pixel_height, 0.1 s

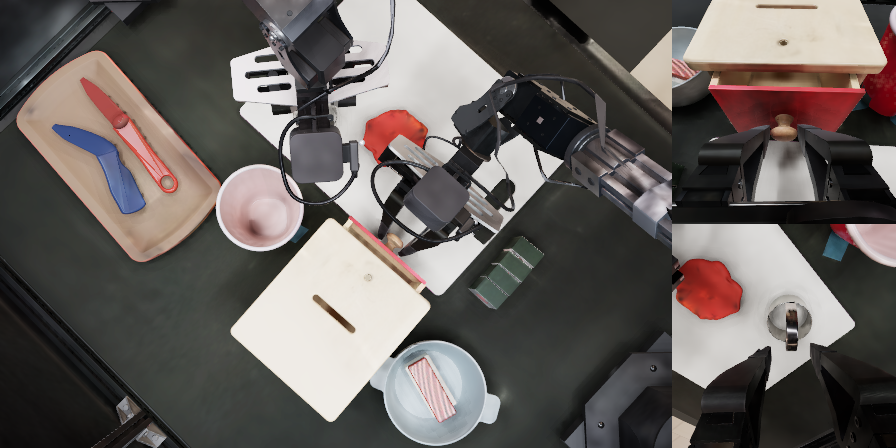R -23 633 191, 2 100 -2, -99 1 -11, 33. L 71 685 35, -53 57 -63, -77 0 64, 24. Camera 741, 0 100 8, 100 0 0

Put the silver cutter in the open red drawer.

R313106077501503501499 L423208057500501500476
